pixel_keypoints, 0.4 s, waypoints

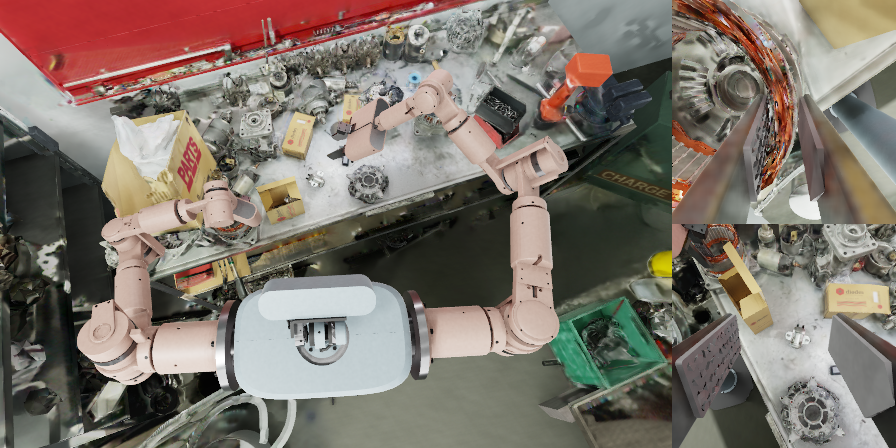R -2 -223 1051, -62 15 77, 20 -92 34, 56. L -302 -13 1211, -2 23 97, 93 36 -7, 18. Camera 1253, 0 -34 -94

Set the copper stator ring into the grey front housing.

R527366505496406503503368506 L403484516414499515409496514
